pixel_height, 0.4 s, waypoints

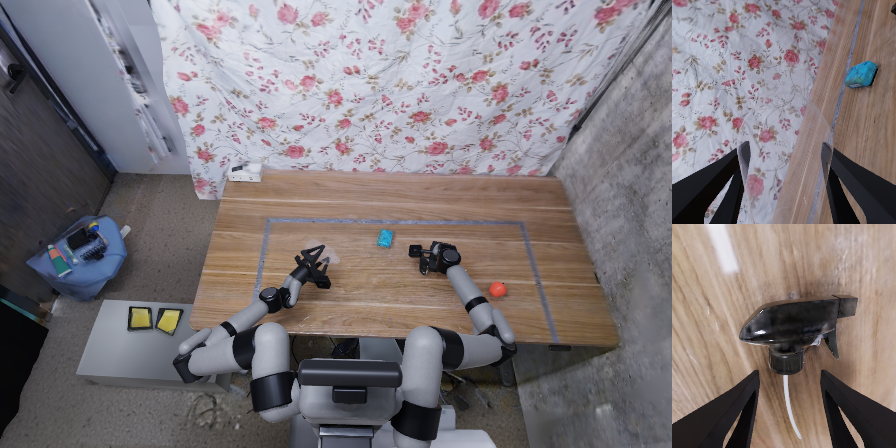R 362 1249 645, 3 99 13, 21 -14 97, 48. L -40 1117 618, 68 0 73, 30 91 -28, 55. Camera 1298, 0 83 55, 100 0 0

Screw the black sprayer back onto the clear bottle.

R433267024500499500501 L326259157424519433458
